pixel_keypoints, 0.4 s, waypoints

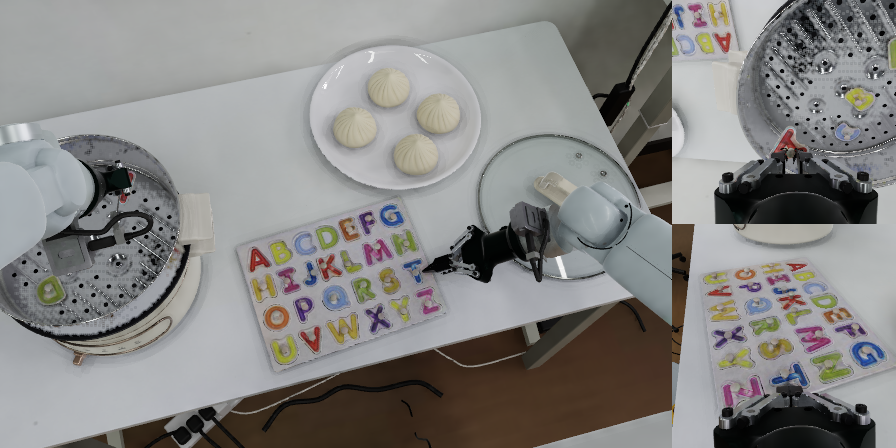R 152 78 1127, -72 30 63, -2 -91 41, 0. L -298 -53 908, -5 -9 100, -96 27 -3, 8. Camera 1071, 0 -42 -91

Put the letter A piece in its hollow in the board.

R651542501591580502591563502 L368458513366463510378450511
